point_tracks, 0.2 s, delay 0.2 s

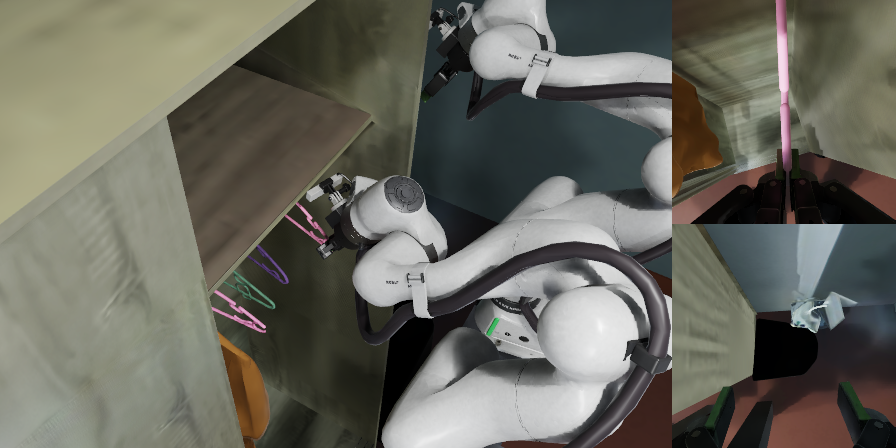R 222 -314 1463, -42 39 82, 54 -62 57, 90. L -13 48 1332, -37 28 89, 72 -51 46, 7. Camera 1373, 0 -68 -74
0: (461.8, 57.1, 1.365)
1: (420.6, 100.5, 1.432)
2: (442.2, 76.9, 1.495)
10: (352.0, 231.1, 1.225)
11: (334.5, 243.2, 1.338)
12: (325.2, 250.1, 1.325)

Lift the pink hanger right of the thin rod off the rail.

0: (461.8, 57.1, 1.365)
1: (420.5, 100.6, 1.432)
2: (442.3, 76.9, 1.495)
10: (369.4, 235.0, 1.202)
11: (349.8, 250.5, 1.312)
12: (342.9, 255.5, 1.302)
